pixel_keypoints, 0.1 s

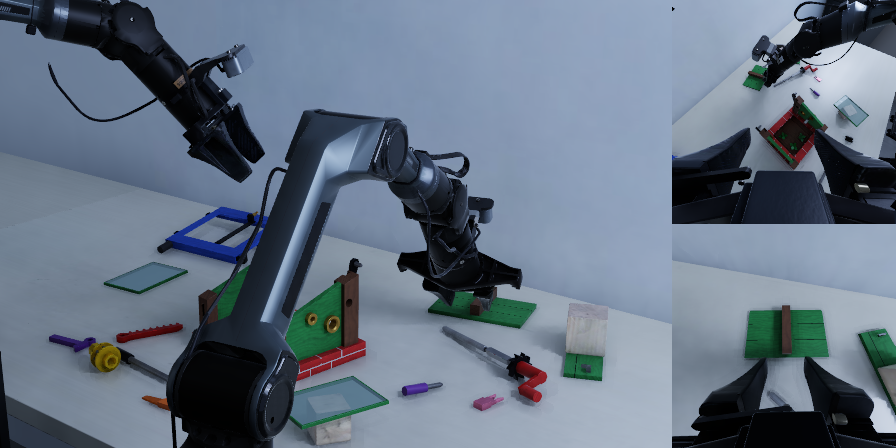R 180 100 1448, 27 59 76, 90 12 -42, 49. L -113 -81 1346, 67 72 16, -10 30 -95, 87. Camera 577, 0 -95 -31

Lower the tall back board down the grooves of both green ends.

R618521500610588502661599500 L345299500403420502419389498
